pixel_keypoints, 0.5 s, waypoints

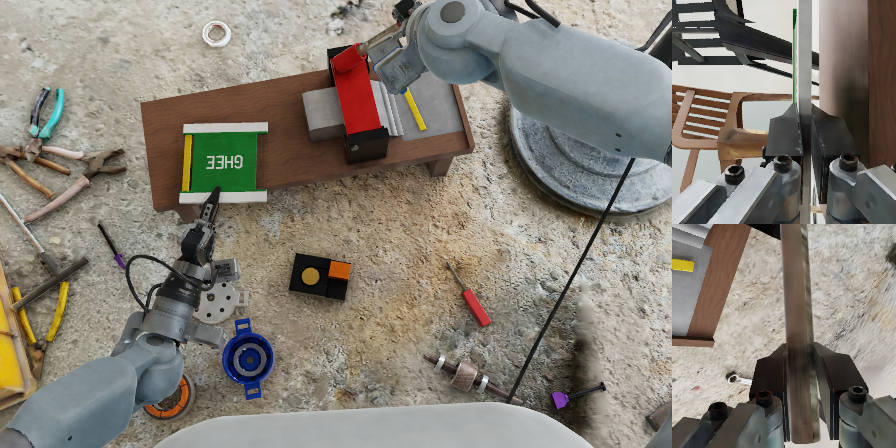R 104 -302 1006, -11 -34 93, -58 -74 -34, 15. L -193 -51 1083, 28 -92 28, 1 30 95, 6. Camera 1197, 0 -29 -96

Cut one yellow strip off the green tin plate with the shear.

R587211500572211497565194503 L350571525377475521375469527
